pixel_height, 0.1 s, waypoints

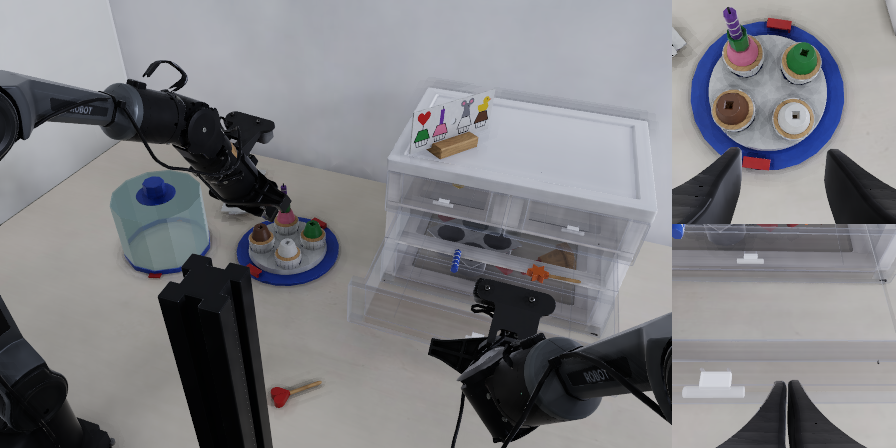R 205 555 439, 29 66 70, 93 -1 -37, 0. L -116 504 676, 27 87 42, 84 0 -54, 43. Camera 657, 0 62 78, 100 0 0

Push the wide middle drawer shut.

R506322107505494502501 L258207152500500500501
